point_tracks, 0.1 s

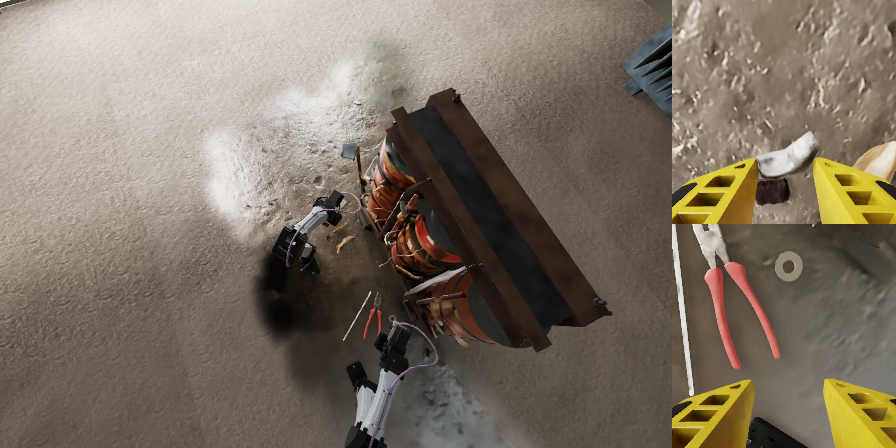R 212 481 1182, 8 12 99, 89 44 -12, 47. L -17 -35 1425, 13 10 99, 82 55 -17, 37. Camera 1395, 1 -29 -96
0: (391.1, 351.1, 1.064)
1: (380.5, 337.8, 1.186)
2: (395.4, 345.7, 1.178)
10: (328.8, 213.7, 1.307)
11: (337.3, 220.1, 1.420)
12: (328.0, 213.8, 1.430)

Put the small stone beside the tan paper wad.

0: (391.1, 351.0, 1.063)
1: (380.4, 337.7, 1.186)
2: (395.5, 345.7, 1.178)
10: (331.2, 212.7, 1.319)
11: (336.2, 217.7, 1.436)
12: (333.0, 215.4, 1.439)
